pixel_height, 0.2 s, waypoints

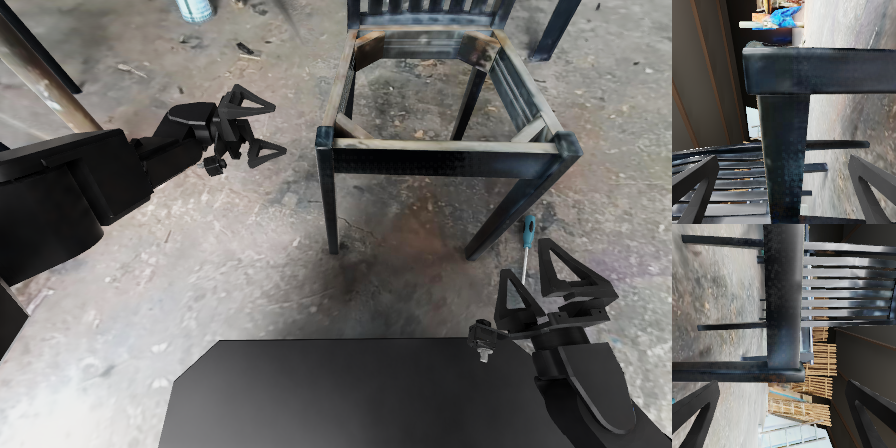R 248 390 159, -8 0 100, 1 -100 0, 99. L -125 387 424, 99 -1 -11, 1 100 0, 99. Base. Camera 768, -3 86 50, 100 3 0

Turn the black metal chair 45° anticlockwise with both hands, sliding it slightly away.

R526264379500500500500 L275132381500500500500 B510502502
